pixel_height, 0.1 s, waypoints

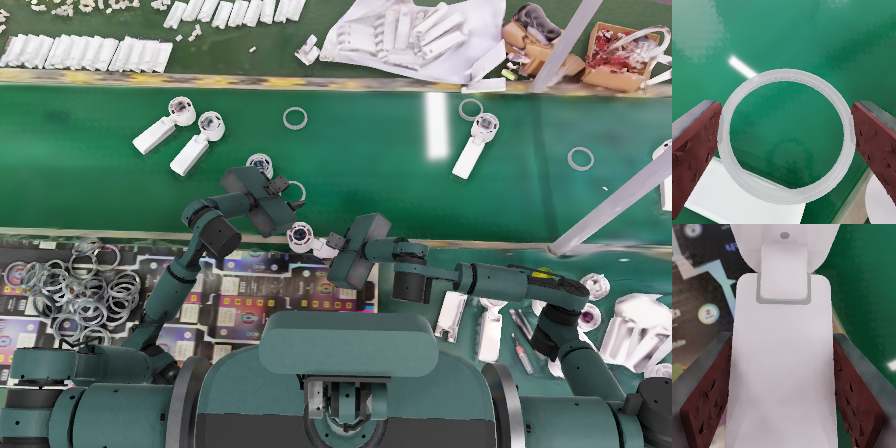R -13 1145 374, -51 82 25, 43 -1 90, 36. L -102 1101 492, 51 72 46, 63 5 -78, 55. Camera 1197, 0 93 36, 100 0 0

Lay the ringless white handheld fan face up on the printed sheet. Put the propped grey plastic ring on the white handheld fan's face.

R330257050500495500484 L290200094500502500488
